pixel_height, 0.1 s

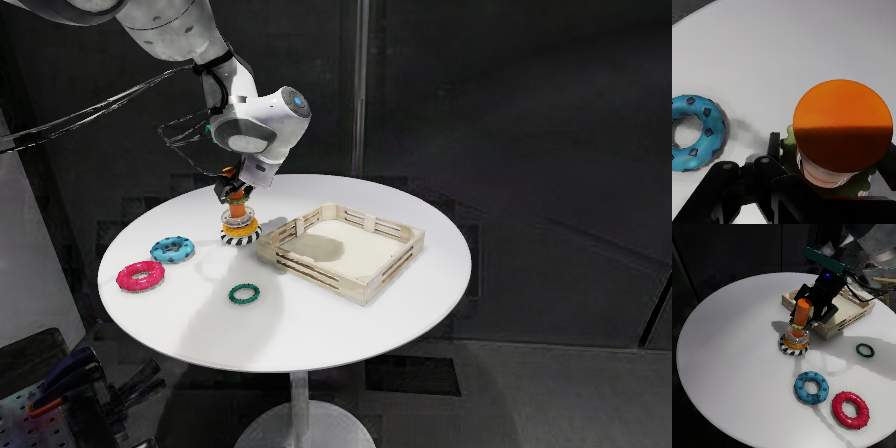R -244 391 883, -51 74 43, 68 4 74, 68. Camera 510, 1 47 89, 100 -2 0

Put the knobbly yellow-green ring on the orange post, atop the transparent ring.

R237201100505500499460
